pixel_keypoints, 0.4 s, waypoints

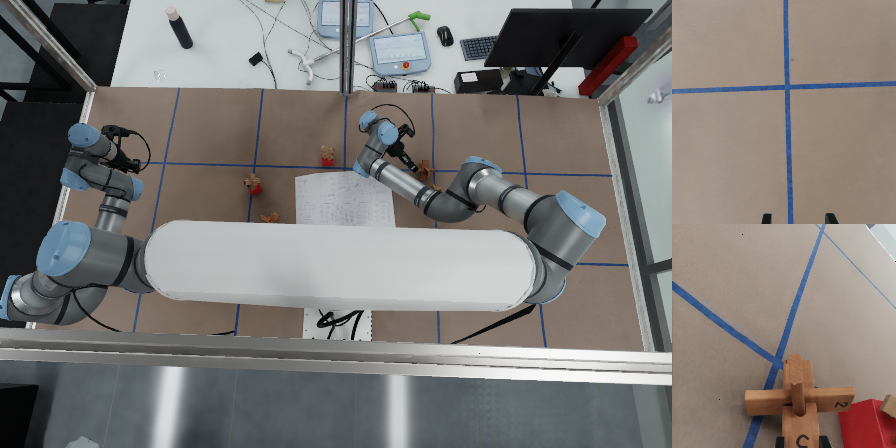R 333 -241 1732, 67 54 50, 20 52 -83, 27. L -764 -202 1507, -3 21 98, 100 9 1, 41. Camera 1635, -1 -30 -95

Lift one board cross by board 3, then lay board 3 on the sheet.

R559385478577409471578411484 L280402500306420500288418500
